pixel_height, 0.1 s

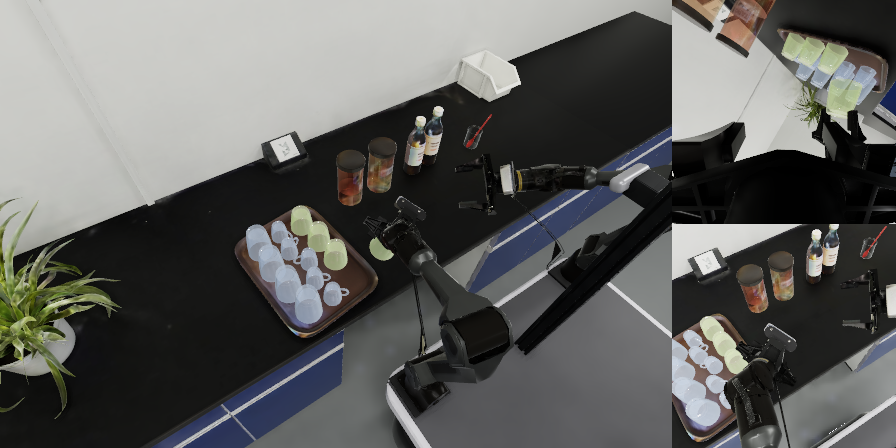R 344 748 723, -97 22 7, 5 50 -86, 85. L 145 809 595, 6 81 58, -83 -28 48, 57. Camera 1002, 0 78 62, 100 0 0

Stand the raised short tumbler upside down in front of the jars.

R443197233497479492500 L414219235503534519459
